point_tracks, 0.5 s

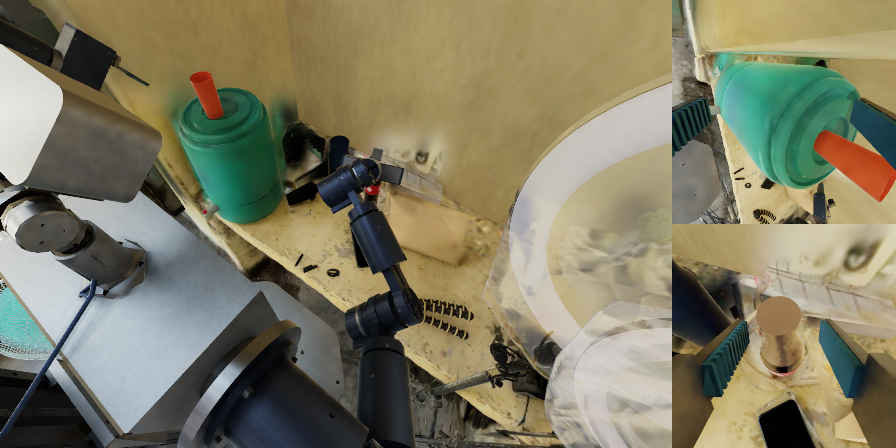R 123 -171 899, 22 -22 95, 95 25 -16, 50. L -496 -304 725, 32 6 95, 50 -86 -12, 92. Camera 1427, 0 -54 -84
0: (372.6, 169.3, 0.785)
1: (365.4, 165.2, 0.905)
2: (387.8, 170.3, 0.893)
10: (77.6, 73.9, 0.612)
11: (143.3, 79.3, 0.719)
12: (124.3, 120.6, 0.732)

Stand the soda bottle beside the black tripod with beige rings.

0: (372.7, 168.2, 0.796)
1: (373.4, 166.1, 0.912)
2: (379.8, 167.5, 0.908)
10: (77.5, 73.8, 0.612)
11: (143.3, 79.1, 0.719)
12: (124.3, 120.4, 0.732)
